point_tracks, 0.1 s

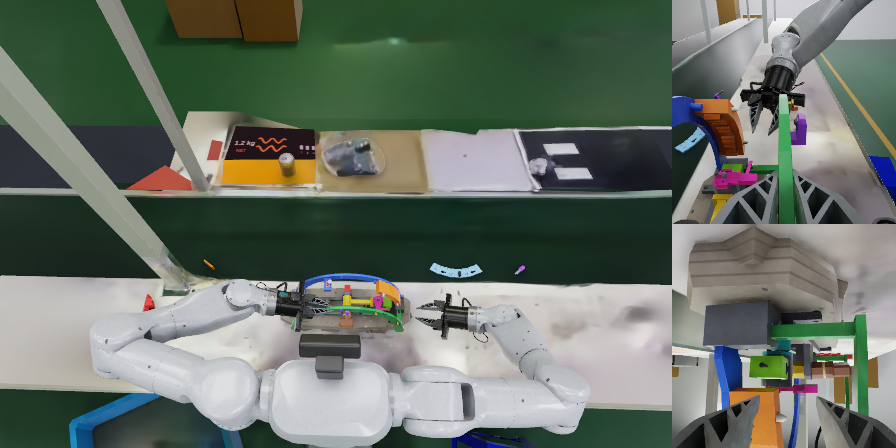R 262 281 1246, -90 1 45, -25 82 -51, 29. L -18 244 1124, 97 15 19, -2 85 -53, 7. Camera 1317, -2 -53 -85
0: (458.5, 316.8, 1.193)
1: (420.2, 306.0, 1.259)
2: (418.1, 320.7, 1.234)
10: (287.8, 305.3, 1.101)
11: (329.7, 314.4, 1.117)
12: (330.0, 305.2, 1.131)

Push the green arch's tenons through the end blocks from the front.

0: (458.6, 317.8, 1.181)
1: (419.7, 309.7, 1.248)
2: (418.5, 324.2, 1.223)
10: (287.8, 305.3, 1.101)
11: (329.7, 313.2, 1.119)
12: (329.9, 306.4, 1.129)
